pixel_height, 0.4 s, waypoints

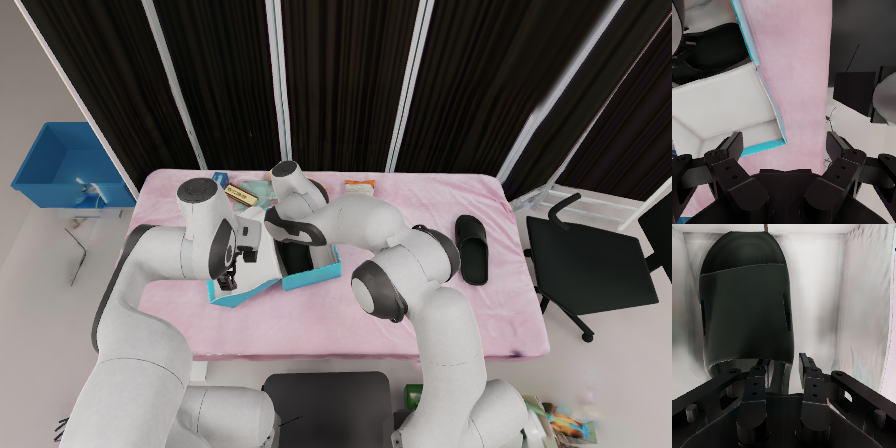R -77 1095 655, 12 99 -4, 96 -11 25, 28. L -228 865 422, 0 100 2, -1 2 -100, 85. Camera 1171, 2 84 54, 100 -2 0

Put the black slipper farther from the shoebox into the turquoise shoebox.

R305238079500499500499 L235269306
